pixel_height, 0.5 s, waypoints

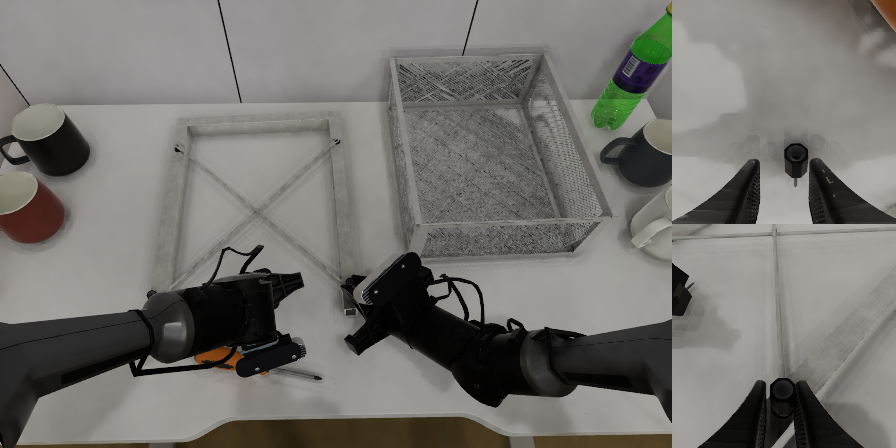R 26 595 275, -61 49 62, 71 0 70, 13. L -124 618 278, -17 87 47, -95 0 -33, 25. Camera 643, 0 84 54, 100 0 0

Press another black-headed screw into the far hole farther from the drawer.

R357290041499499499487 L246296017499499501501
